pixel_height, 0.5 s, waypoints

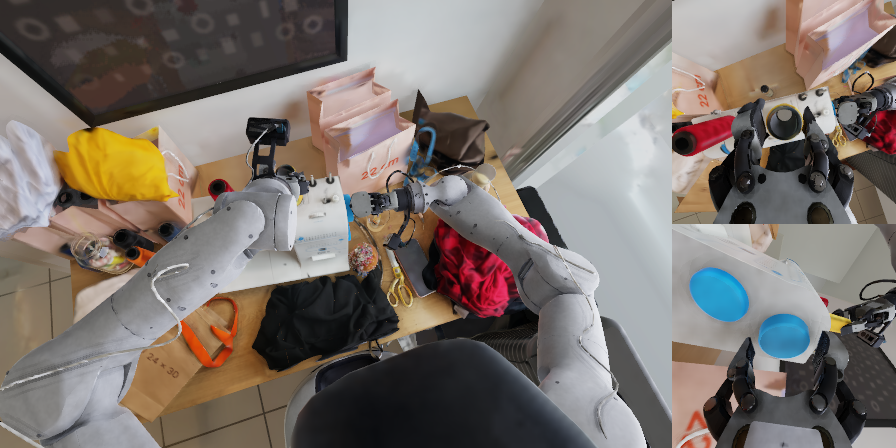R 37 786 305, -98 0 -18, 5 -96 -27, 85. L -96 622 310, 3 76 65, 100 0 -5, 47. Camera 1015, 0 95 32, 100 0 0

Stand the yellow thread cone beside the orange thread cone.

R356215224500500500501 L284174411499500500455
